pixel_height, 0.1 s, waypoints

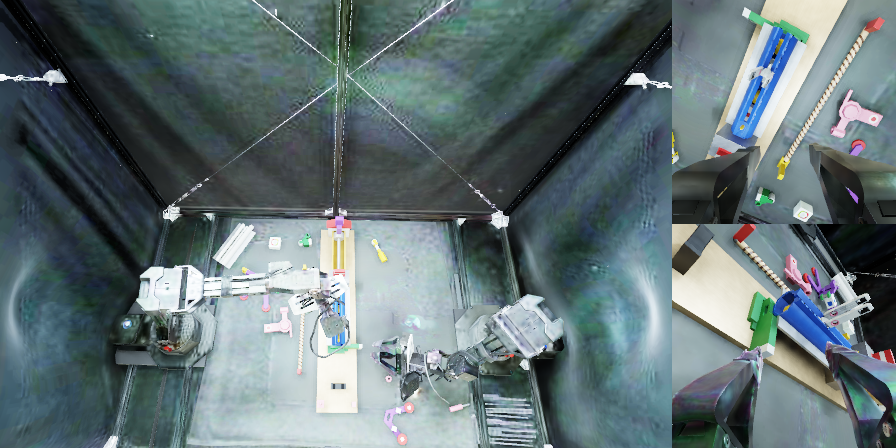R 145 1120 155, -92 32 22, -12 -77 62, 48. L -21 1019 275, 5 100 3, -90 6 -44, 42. Camera 1216, 2 89 45, 100 -2 0

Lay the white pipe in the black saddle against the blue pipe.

R378351096500500500501 L303286188499469500499
